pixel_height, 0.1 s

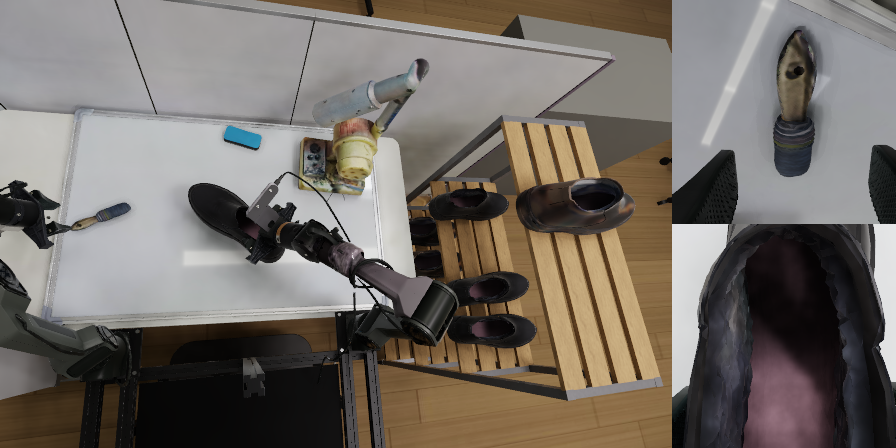R 16 867 250, -46 83 31, 53 -2 85, 74. L -443 952 269, 32 92 21, -53 -1 85, 55. Camera 1057, 23 93 30, 97 -24 0

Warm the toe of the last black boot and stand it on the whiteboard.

R231238171502469508459 L058218105500500500501
